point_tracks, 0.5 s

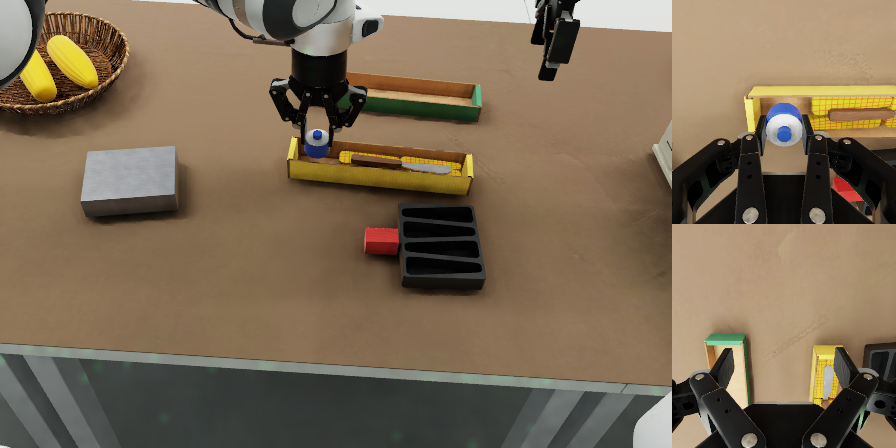R 295 -233 954, -4 67 74, -9 74 -67, 87. L -28 -131 992, -4 67 74, 99 10 -4, 38. Camera 721, 4 -66 -75
0: (565.4, -16.7, 0.865)
1: (536.7, 41.1, 0.990)
2: (545.5, 83.9, 0.918)
10: (319.0, 69.1, 0.903)
11: (336.6, 138.5, 0.991)
12: (298.3, 134.7, 0.994)

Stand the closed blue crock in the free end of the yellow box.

0: (565.4, -16.7, 0.865)
1: (536.7, 41.0, 0.990)
2: (545.5, 83.9, 0.918)
10: (318.3, 82.2, 0.919)
11: (323.2, 148.0, 1.008)
12: (310.1, 146.7, 1.009)
